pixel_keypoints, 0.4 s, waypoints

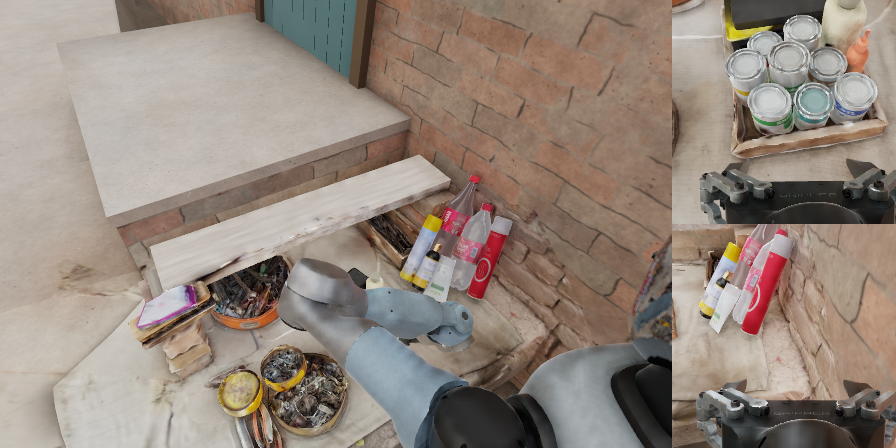R 679 282 969, -28 -11 95, 94 -22 25, 104. L 174 335 1139, -27 39 88, 82 -39 42, 102. Camera 1099, 1 -72 -69

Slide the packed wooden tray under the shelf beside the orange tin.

L573664531569658529542700517
